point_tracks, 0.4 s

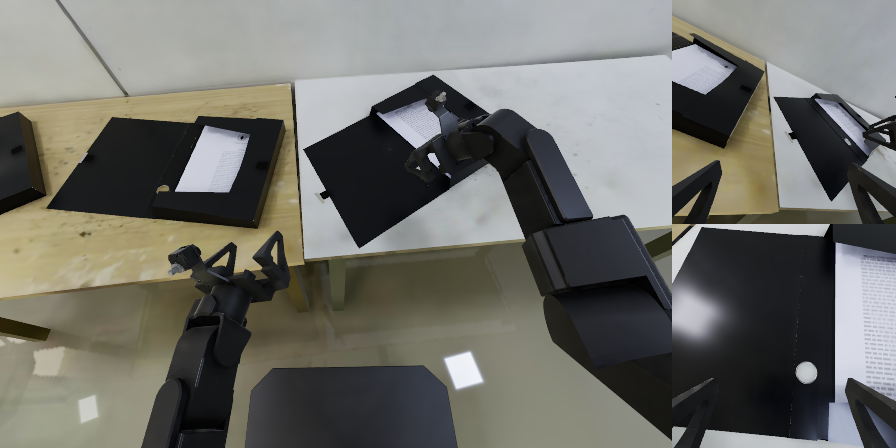R 193 -148 642, -39 -1 92, 76 -56 32, 100. L -136 34 493, 15 -75 65, 87 -21 -45, 99. Base. Camera 575, -1 -50 -86
0: (470.6, 141.2, 0.531)
1: (406.5, 169.0, 0.623)
2: (443.8, 141.7, 0.661)
10: (224.8, 312.8, 0.416)
11: (281.9, 237.7, 0.467)
12: (227.8, 250.5, 0.520)
base: (0.000, 0.000, 0.000)

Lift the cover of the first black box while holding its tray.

0: (470.5, 141.3, 0.531)
1: (406.6, 168.8, 0.623)
2: (443.7, 141.8, 0.660)
base: (0.016, -0.012, -0.008)
